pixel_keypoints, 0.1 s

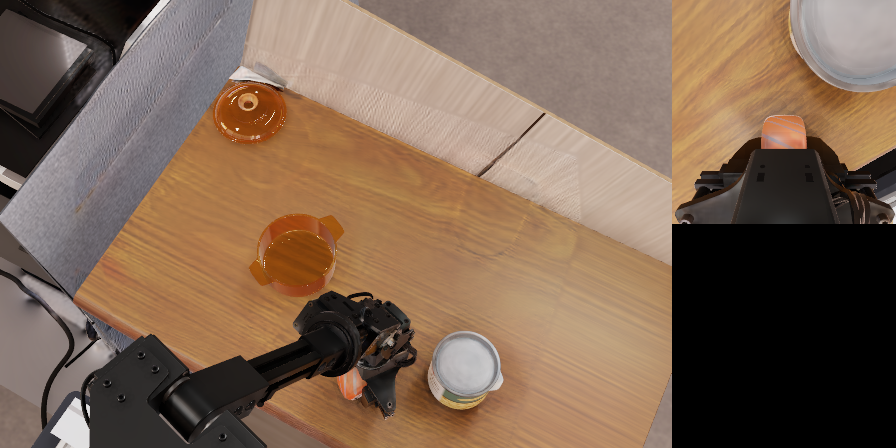R 30 155 866, 0 44 90, 41 82 -40, 29. Camera 870, 0 -43 -90

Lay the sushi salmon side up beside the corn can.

R532675504523716498532741511
